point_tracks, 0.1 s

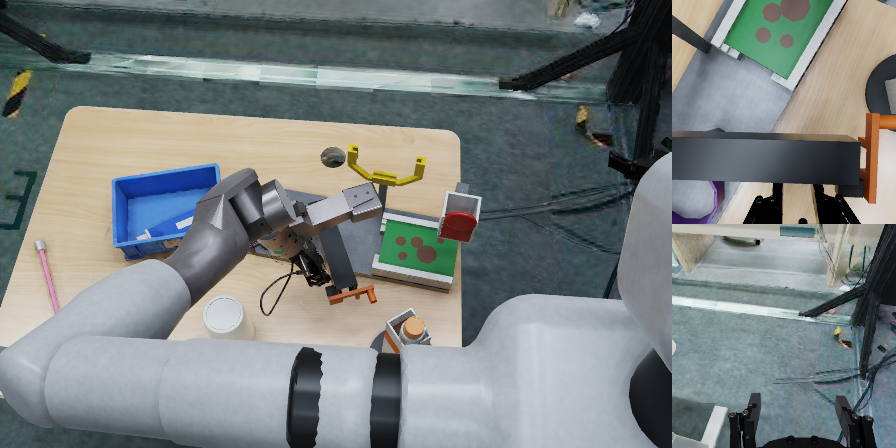R 508 -115 1181, -7 -44 90, 100 -5 5, 70. L -25 73 1128, 31 36 88, 34 82 -46, 25. Camera 1115, 0 -49 -87
0: (672.1, 183.1, 1.073)
1: (610.5, 157.1, 1.179)
2: (662.5, 154.7, 1.183)
10: (293.5, 244.4, 1.022)
11: (325.2, 281.6, 1.117)
12: (315.8, 257.7, 1.138)

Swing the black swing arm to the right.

10: (308.7, 245.2, 1.019)
11: (340.9, 279.8, 1.115)
12: (328.6, 256.3, 1.136)
